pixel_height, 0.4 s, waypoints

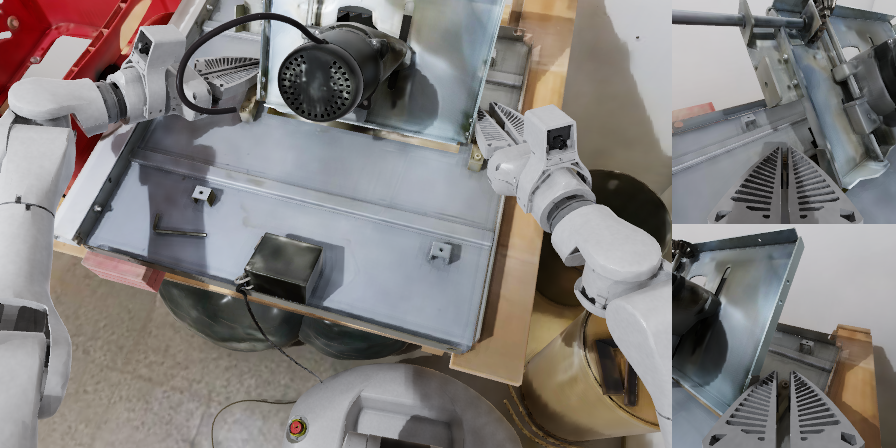R 174 650 494, -22 37 91, 97 0 23, 15. L -188 643 606, 69 43 58, 64 2 -77, 6. Camera 827, -8 90 44, 100 9 0

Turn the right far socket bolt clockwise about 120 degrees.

R490108184501474500501 L257068183500500500495
